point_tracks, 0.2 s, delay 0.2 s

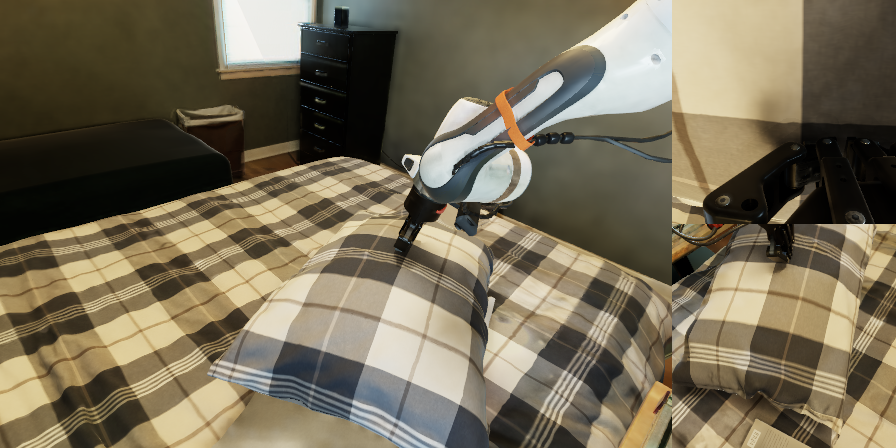R 134 62 802, -30 76 58, -40 45 -80, 9. Camera 715, 5 -86 -51
0: (421.6, 209.1, 0.732)
1: (399.4, 249.1, 0.813)
2: (395.9, 255.9, 0.790)

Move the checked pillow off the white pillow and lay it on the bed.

0: (424.2, 205.9, 0.722)
1: (401.6, 247.8, 0.800)
2: (399.0, 252.5, 0.785)
